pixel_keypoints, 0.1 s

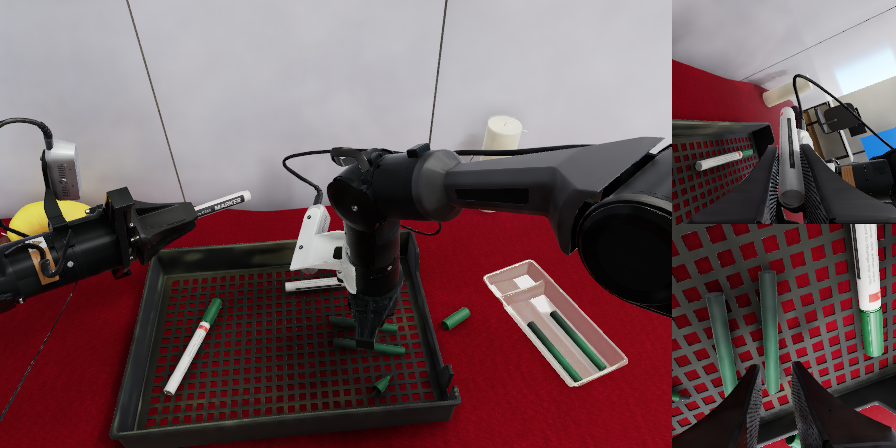R 48 109 651, 8 64 76, 17 -76 62, 18. L -173 -8 585, 79 -31 52, 34 -49 -80, 13. Camera 570, -3 -73 -69

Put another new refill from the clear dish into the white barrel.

R568519453558632458565589463 L236543500349483509347496491
